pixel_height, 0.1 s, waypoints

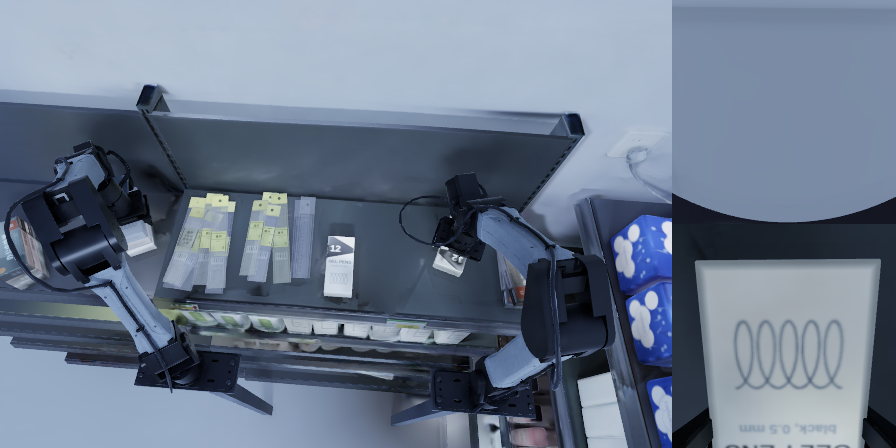R 291 879 409, 10 97 20, 92 -2 -38, 63. L -480 905 472, 0 100 0, 93 0 37, 63. Camera 930, 1 88 47, 100 -1 0

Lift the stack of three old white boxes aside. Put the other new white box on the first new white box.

R456243066502500500477 L130216054507500503478
